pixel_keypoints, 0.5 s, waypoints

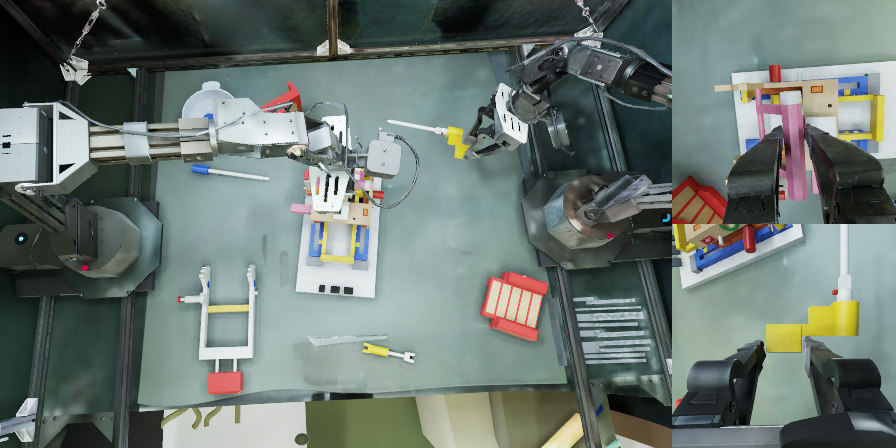R 248 -139 799, -42 54 73, 23 -72 66, 30. L 24 -72 747, 37 19 91, -9 98 -17, 16. Camera 861, -1 -26 -97

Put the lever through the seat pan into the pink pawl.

R683364496638446489637437468 L487415525512454524512438520
